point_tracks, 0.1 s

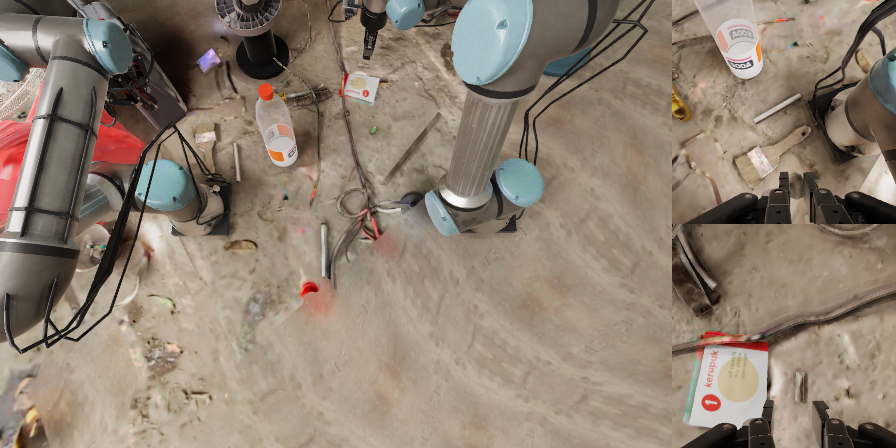R 96 -528 1082, -5 25 97, 13 -96 26, 35. L -438 -284 827, 25 36 90, -37 89 -25, 16. Camera 991, 1 -26 -97
0: (373.8, 18.8, 0.966)
1: (366.6, 58.3, 1.075)
2: (368.6, 43.2, 1.090)
10: (104.9, 62.7, 0.720)
11: (144.3, 108.4, 0.823)
12: (151.9, 96.1, 0.832)

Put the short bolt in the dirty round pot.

0: (372.2, 24.7, 1.000)
1: (367.3, 62.9, 1.109)
2: (369.0, 48.2, 1.123)
10: (54.3, 88.0, 0.695)
11: (100.7, 129.4, 0.802)
12: (105.9, 122.3, 0.807)
